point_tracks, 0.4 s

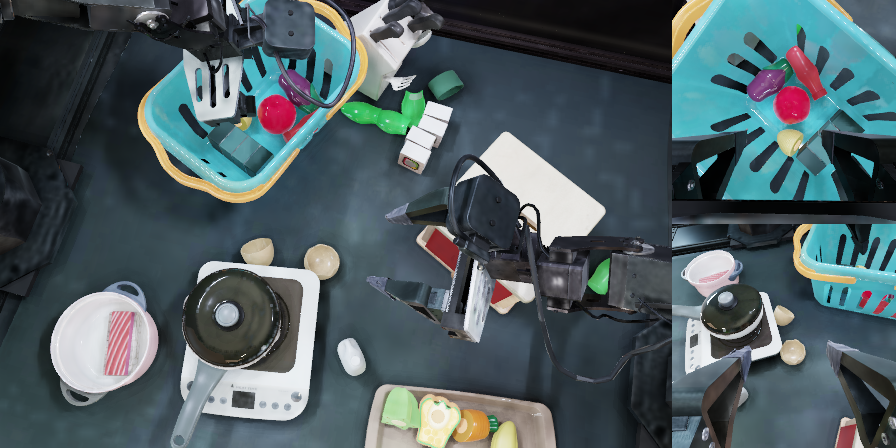R 52 25 548, -86 -9 51, 31 -88 36, 62. L -106 -170 655, 24 7 97, 7 99 -9, 62. Camera 706, 0 -28 -96
0: (509.3, 263.4, 0.486)
1: (376.2, 286.3, 0.533)
2: (398.4, 212.9, 0.562)
10: (199.9, 43.1, 0.539)
11: (249.7, 115.4, 0.652)
12: (246.1, 49.0, 0.659)

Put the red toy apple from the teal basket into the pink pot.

0: (526.3, 262.1, 0.474)
1: (387.3, 285.2, 0.517)
2: (406.9, 206.3, 0.541)
10: (213.8, 19.7, 0.527)
11: (257.2, 102.8, 0.638)
12: (256.1, 36.5, 0.649)
